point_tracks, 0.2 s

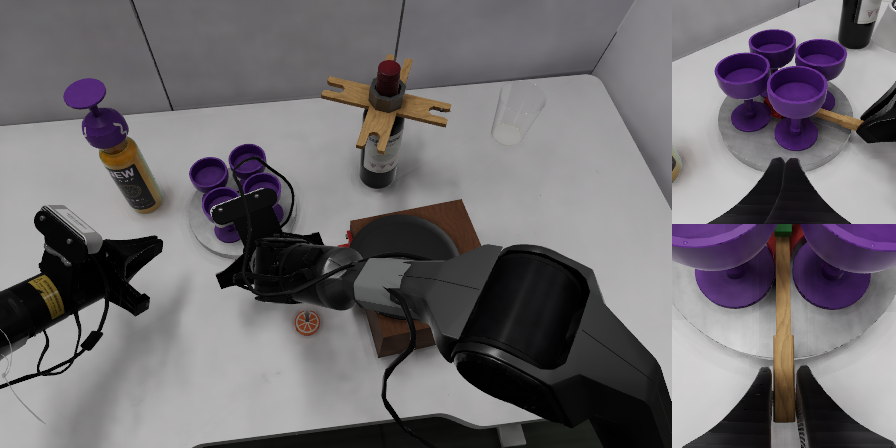R -103 44 739, -24 -1 97, 90 -38 22, 11. L -241 29 657, 54 -36 76, 79 52 -31, 0. Camera 694, 0 -51 -86
0: (275.2, 261.0, 0.623)
1: (255.1, 258.4, 0.736)
2: (274.7, 250.2, 0.742)
10: (61.5, 289.2, 0.566)
11: (155.0, 250.7, 0.654)
12: (144.5, 242.4, 0.660)

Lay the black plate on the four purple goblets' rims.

0: (274.0, 257.6, 0.615)
1: (256.4, 253.4, 0.729)
2: (269.3, 248.1, 0.733)
10: (61.6, 289.2, 0.566)
11: (155.0, 250.7, 0.654)
12: (144.5, 242.4, 0.660)
